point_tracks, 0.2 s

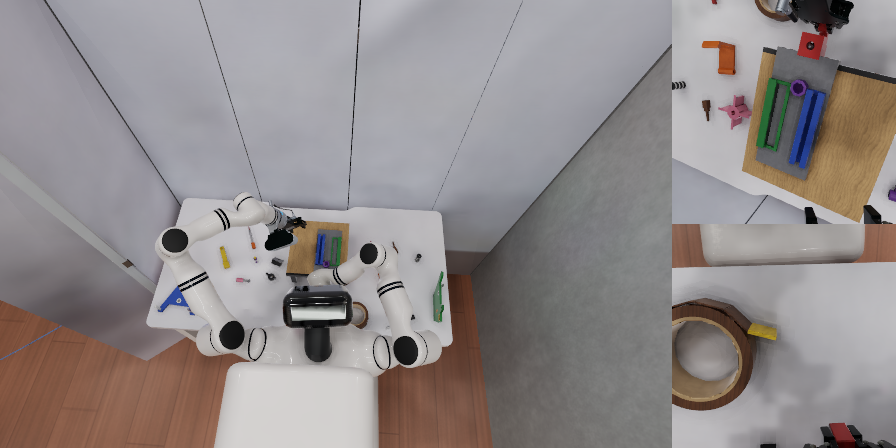R -45 273 1418, 0 26 97, -100 -6 1, 14. L -138 13 1296, 31 18 93, -91 33 24, 41. Camera 1465, 0 -48 -88
0: (323.2, 292.6, 1.302)
1: (328.7, 295.4, 1.417)
2: (319.8, 294.9, 1.418)
10: (281.4, 221.2, 1.184)
11: (289.1, 230.6, 1.303)
12: (304.6, 224.9, 1.289)

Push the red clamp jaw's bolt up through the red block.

0: (323.0, 292.6, 1.300)
1: (326.6, 295.2, 1.415)
2: (321.4, 294.9, 1.416)
10: (281.4, 221.1, 1.184)
11: (289.0, 230.5, 1.303)
12: (304.7, 224.8, 1.288)
